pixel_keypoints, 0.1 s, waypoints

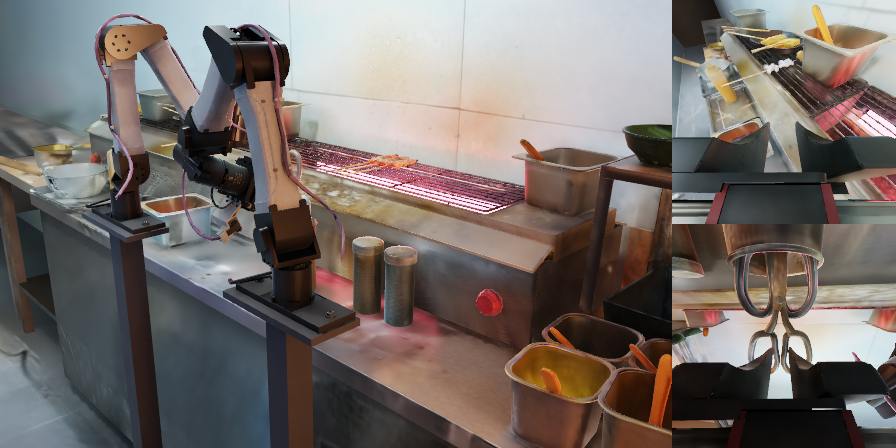R -114 -100 1341, 71 21 67, -61 -27 74, 24. L -276 -221 1667, -22 -24 95, 98 -6 21, 40. Camera 575, 0 -95 -32

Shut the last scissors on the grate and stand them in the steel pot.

R400455518448483523443479510 L395380500406372500380373500
